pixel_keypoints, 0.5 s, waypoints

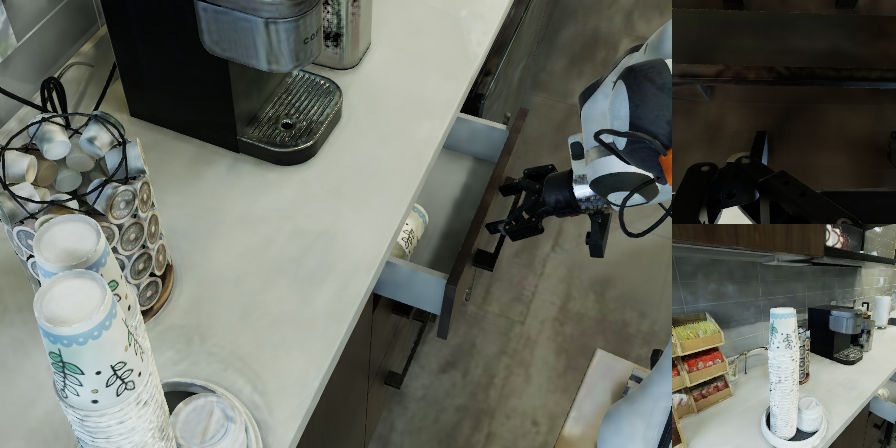R 273 -24 1424, -73 19 66, -36 71 -60, 88. Camera 996, 0 -64 -77

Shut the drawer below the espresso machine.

R671442523624431524603497524
